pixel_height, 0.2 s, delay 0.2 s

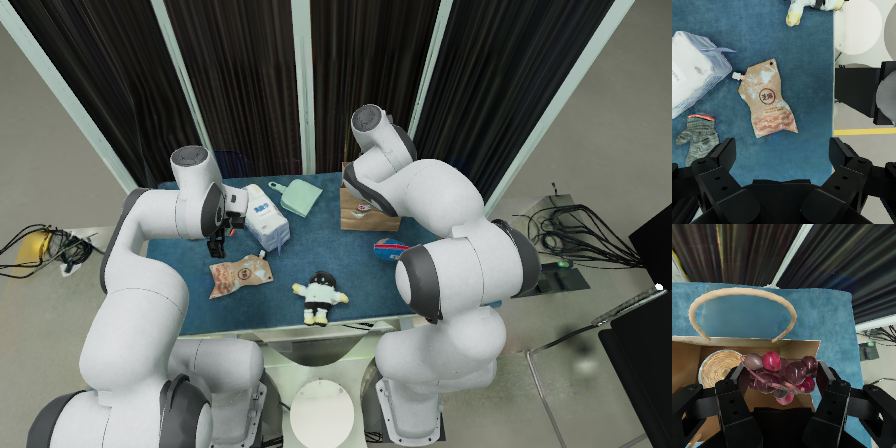R 170 915 783, 27 89 37, 96 -29 0, 61. L -276 912 507, -2 100 -2, 2 -2 -100, 85. Camera 1220, 2 85 52, 100 -2 0

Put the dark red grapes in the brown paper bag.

R383176235502501484481
